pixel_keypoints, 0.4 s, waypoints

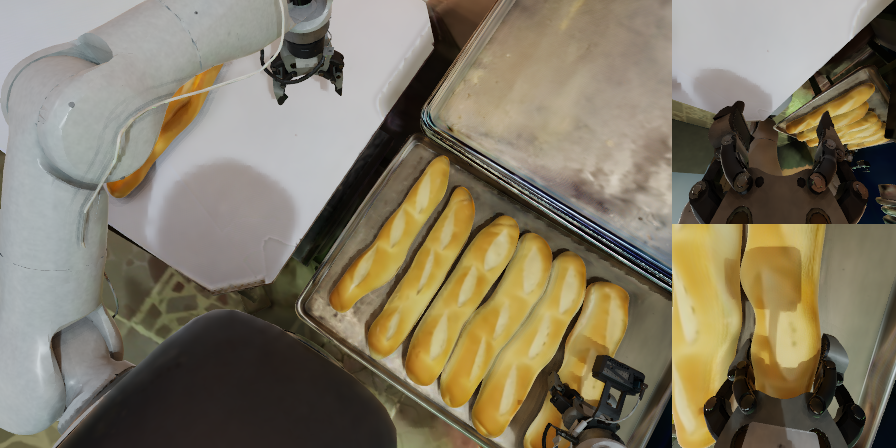R 441 301 821, 27 -29 92, 89 45 -11, 86. L -43 -229 773, 1 36 93, 100 -7 2, 90. Camera 890, 0 -24 -97

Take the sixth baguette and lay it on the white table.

R785849386737741399794785398 L471227500508300500442306500
